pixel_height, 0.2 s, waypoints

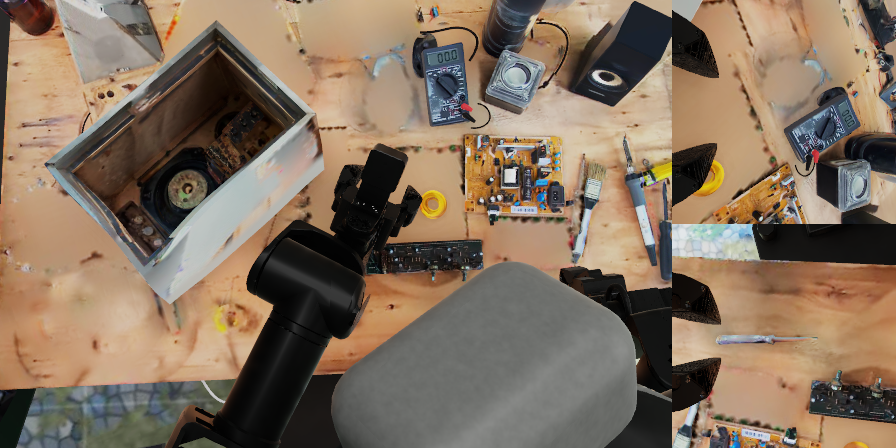R 339 1145 99, -2 98 17, -13 -18 98, 34. L 76 1153 278, 26 77 59, 91 0 -41, 66. Camera 1204, 0 98 18, 100 0 0

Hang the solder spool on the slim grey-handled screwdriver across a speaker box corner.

R566297056500500500501 L391182049500500500500
